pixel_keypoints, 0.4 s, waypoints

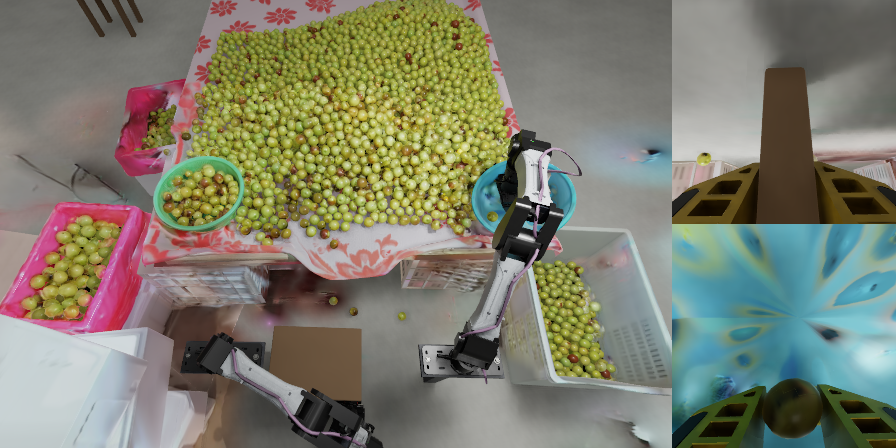R 518 -65 1070, 25 49 84, 0 86 -50, 31. L 39 563 1162, 3 -16 99, -100 -3 2, 28. Camera 1364, -1 -48 -88

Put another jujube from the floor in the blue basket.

R673437525666455526670484520 L512795500506755500517756500
